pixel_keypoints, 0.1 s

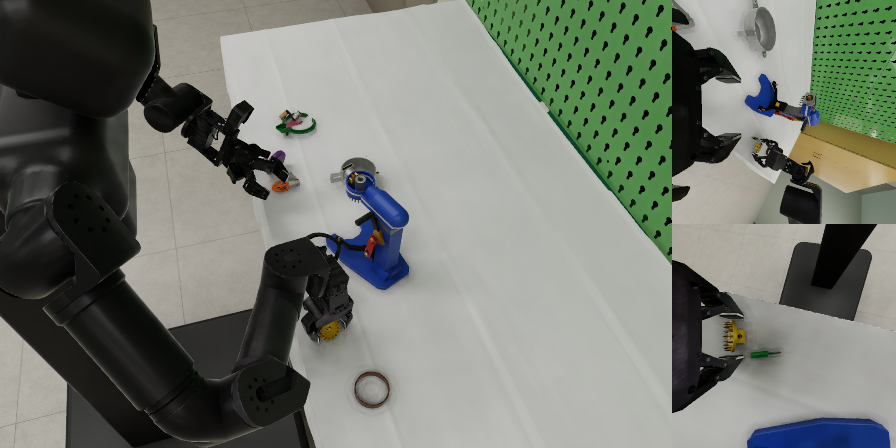R -15 223 1140, 3 65 76, 86 -41 32, 56. L -134 -85 1236, 79 62 -5, -45 51 -73, 78. Camera 1050, 0 -61 -79

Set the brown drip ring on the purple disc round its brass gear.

R490611500481667503504649498 L401397500429461498454429502
